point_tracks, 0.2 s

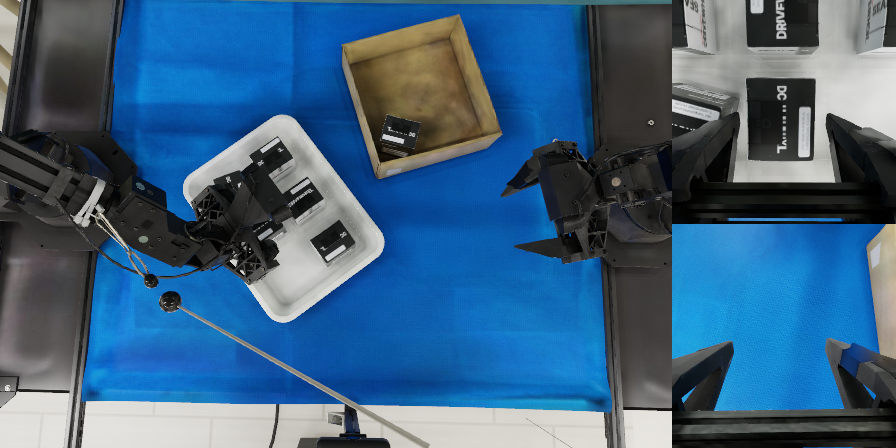R 252 -8 725, -56 25 79, -19 -97 17, 69. L -124 7 838, 33 -9 94, 59 80 -13, 64. Camera 877, -1 -18 -98
0: (601.2, 192.9, 0.630)
1: (526.1, 249.5, 0.718)
2: (510.2, 187.7, 0.733)
10: (218.3, 236.7, 0.725)
11: (273.8, 249.6, 0.832)
12: (244.0, 207.8, 0.843)

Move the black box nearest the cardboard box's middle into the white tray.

0: (601.2, 192.9, 0.630)
1: (526.2, 249.9, 0.718)
2: (510.1, 187.4, 0.733)
10: (219.1, 236.5, 0.718)
11: (275.0, 249.4, 0.825)
12: (244.7, 207.2, 0.836)
